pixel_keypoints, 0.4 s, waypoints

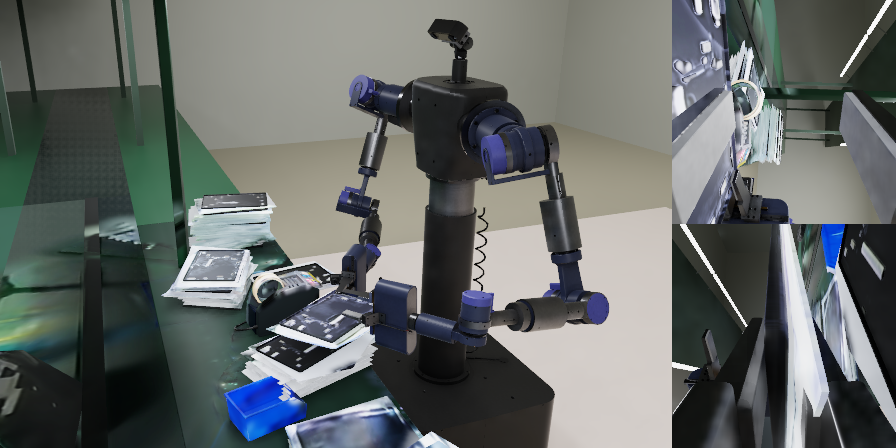R 9 188 1730, -33 33 -88, 0 94 35, 10. L 29 184 1504, -82 -16 55, -3 -94 -33, 46. Camera 930, 0 -94 -34

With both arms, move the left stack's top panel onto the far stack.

R517579501503600502503610500 L587652508541613506542654508
